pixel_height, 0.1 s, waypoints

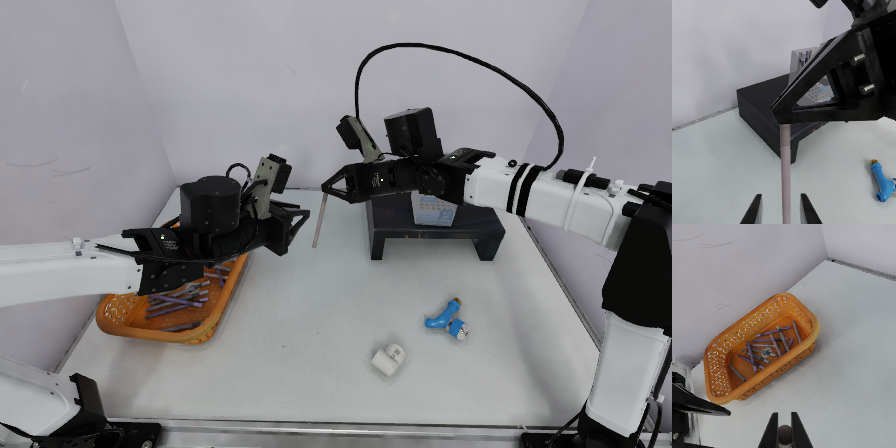R -10 371 529, -85 41 33, 50 42 76, 7. L -61 390 475, 64 23 73, 76 -6 -65, 23. Camera 668, 1 66 75, 100 -1 0

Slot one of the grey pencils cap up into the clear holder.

R371171327508504495493 L273233208488501540498
